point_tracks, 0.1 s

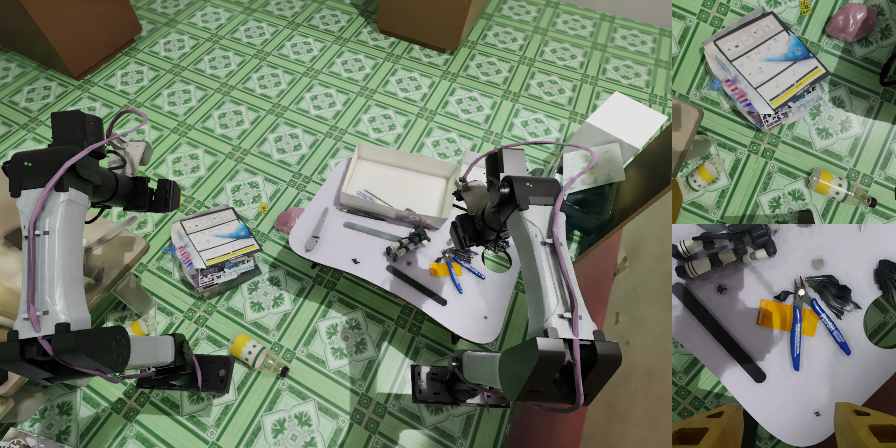R 285 25 770, -1 28 96, 96 -25 9, 40. L -374 -51 722, 5 8 100, 100 4 -5, 94. Camera 896, -1 -52 -85
0: (494.9, 219.3, 0.654)
1: (457.1, 239.3, 0.767)
2: (483.4, 232.1, 0.772)
10: (107.3, 187.3, 0.602)
11: (176.0, 199.5, 0.719)
12: (120.1, 197.1, 0.725)

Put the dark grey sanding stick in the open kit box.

0: (469.6, 230.7, 0.699)
1: (441.2, 256.1, 0.805)
2: (462.2, 242.9, 0.816)
